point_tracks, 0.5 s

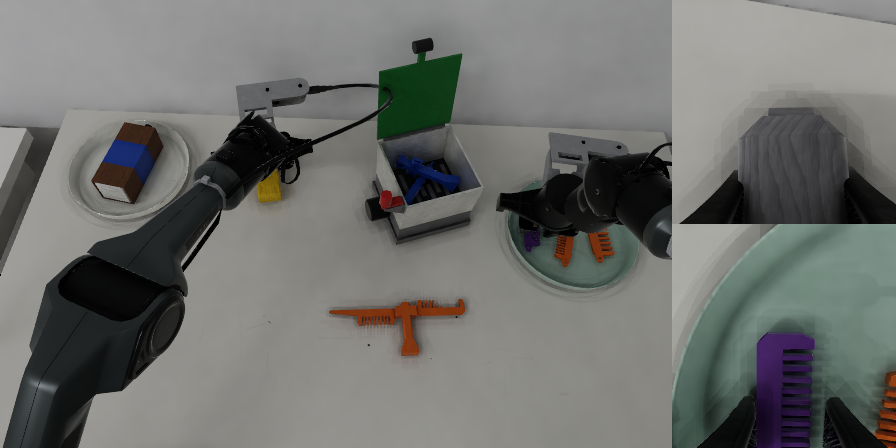R 292 5 776, 3 32 95, 98 16 -9, 30. L -112 -107 840, -9 -7 99, 99 -14 8, 39. Camera 688, 0 -51 -86
0: (567.7, 196.5, 0.662)
1: (519.1, 224.5, 0.778)
2: (554.3, 229.9, 0.773)
10: (261.0, 151.2, 0.721)
11: (283.3, 153.8, 0.842)
12: (246.1, 158.8, 0.838)

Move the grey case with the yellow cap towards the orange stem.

0: (580.7, 185.7, 0.604)
1: (522.3, 210.9, 0.726)
2: (582.4, 218.3, 0.713)
10: (248.5, 158.1, 0.668)
11: (259.4, 164.1, 0.788)
12: (246.0, 166.6, 0.786)
